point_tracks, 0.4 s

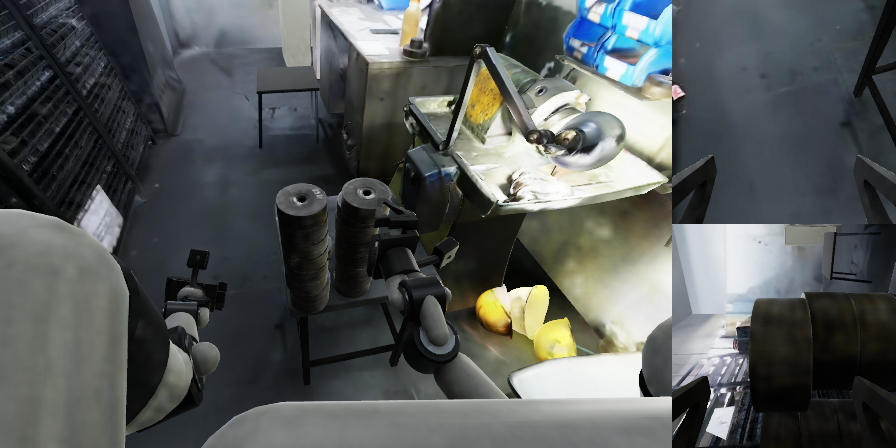R 80 -4 610, -19 -68 70, -5 72 69, 88. L -345 163 857, -15 -5 99, 98 15 15, 89. Base. Camera 723, 4 -72 -69
0: (401.2, 273.3, 0.526)
1: (383.9, 199.0, 0.573)
2: (375.8, 242.0, 0.647)
10: (189.1, 299.8, 0.738)
11: (224.2, 289.8, 0.865)
12: (180.3, 284.5, 0.848)
base: (0.000, 0.000, 0.000)

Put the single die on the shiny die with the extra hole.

0: (399.0, 282.7, 0.522)
1: (384.6, 203.1, 0.552)
2: (373.8, 241.7, 0.637)
